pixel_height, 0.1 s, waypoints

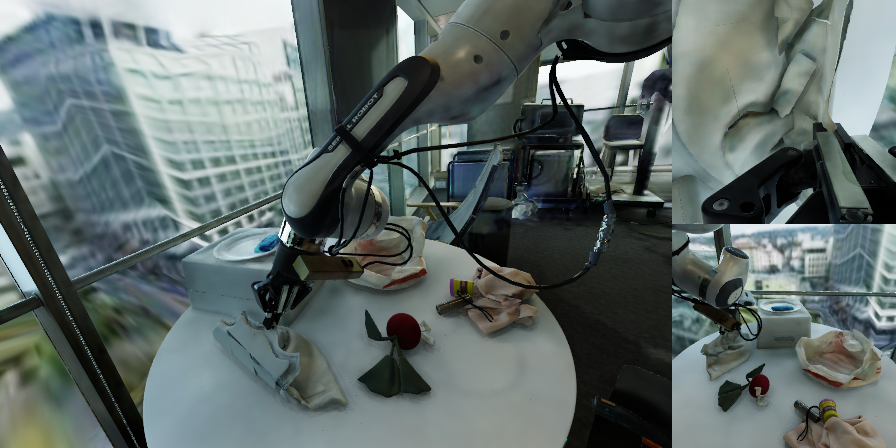R -172 349 450, -48 86 -15, -62 -45 -64, 9. Camera 489, -4 34 94, 99 12 0

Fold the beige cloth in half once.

R292319120492499510491
